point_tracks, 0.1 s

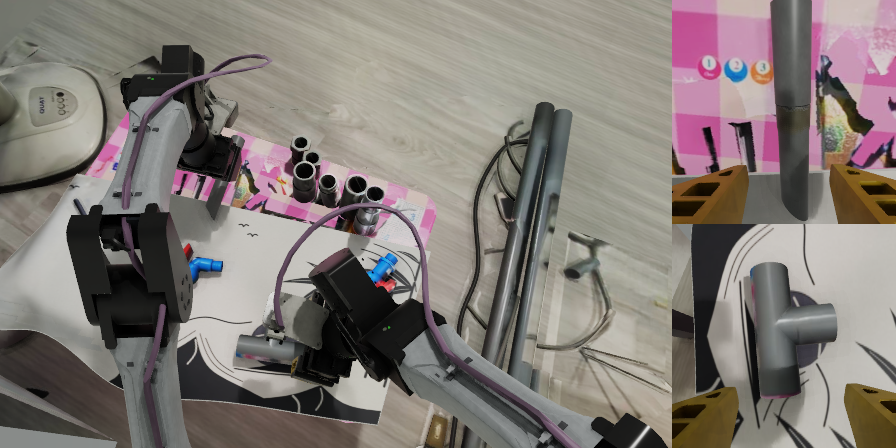R -43 165 745, -54 25 80, 21 -89 41, 59. L -205 -93 882, 4 26 97, 97 23 -10, 45. Camera 828, 1 -42 -91
0: (354.4, 333.8, 0.649)
1: (299.2, 368.8, 0.729)
2: (312.0, 314.1, 0.761)
10: (191.3, 138.3, 0.766)
11: (231.3, 172.5, 0.879)
12: (194.5, 163.9, 0.885)

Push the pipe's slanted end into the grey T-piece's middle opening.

0: (347.6, 338.1, 0.656)
1: (293.3, 375.3, 0.732)
2: (303.1, 320.6, 0.765)
10: (194.1, 140.6, 0.772)
11: (232.6, 175.6, 0.884)
12: (196.6, 167.5, 0.890)
